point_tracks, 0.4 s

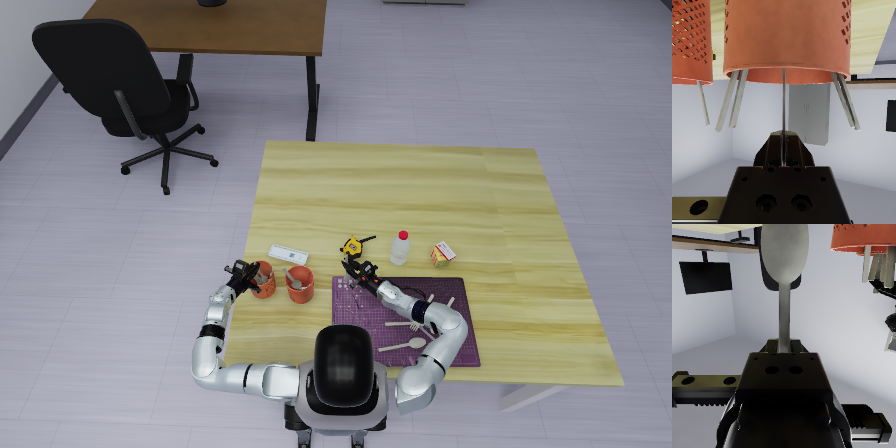R 29 113 1125, -73 -56 40, -69 60 -41, 9. L -242 126 1161, 42 -50 75, -90 -36 26, 2. Camera 1184, 1 -57 -82
0: (376.8, 287.2, 1.077)
1: (349.0, 258.9, 1.131)
2: (342.5, 265.0, 1.119)
10: (232.3, 290.1, 1.070)
11: (254.0, 263.8, 1.163)
12: (259.9, 266.5, 1.158)

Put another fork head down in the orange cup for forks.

0: (376.8, 287.2, 1.077)
1: (348.0, 259.8, 1.129)
2: (343.4, 264.1, 1.121)
10: (232.7, 290.3, 1.071)
11: (254.5, 263.7, 1.164)
12: (260.0, 266.3, 1.159)
